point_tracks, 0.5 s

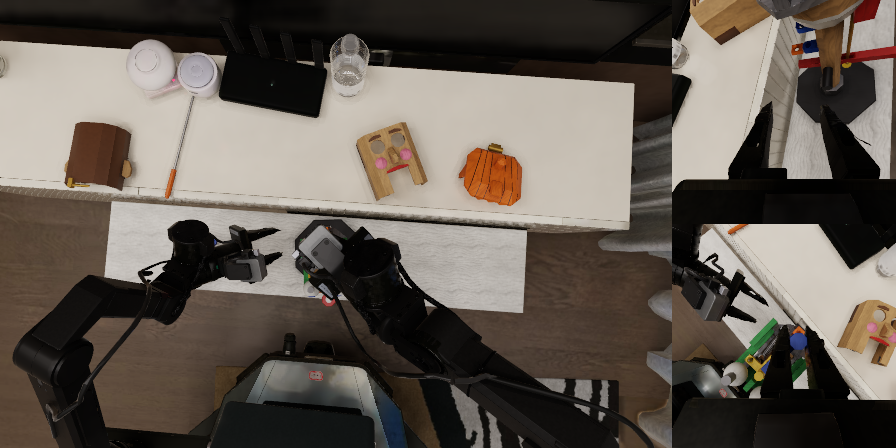R -19 26 632, -52 -48 71, 71 -71 4, 13. L -116 36 819, 80 -28 53, 12 94 31, 45. Camera 870, -1 -5 -100
0: (368.8, 287.7, 0.547)
1: (315.9, 248.7, 0.632)
2: (331.2, 233.4, 0.633)
10: (218.8, 262.1, 0.756)
11: (279.5, 257.4, 0.829)
12: (274.0, 226.5, 0.809)

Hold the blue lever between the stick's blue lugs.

0: (368.8, 287.8, 0.547)
1: (318.9, 245.8, 0.632)
2: (328.3, 236.5, 0.633)
10: (224.5, 269.5, 0.776)
11: (279.9, 261.0, 0.859)
12: (269.0, 233.3, 0.854)
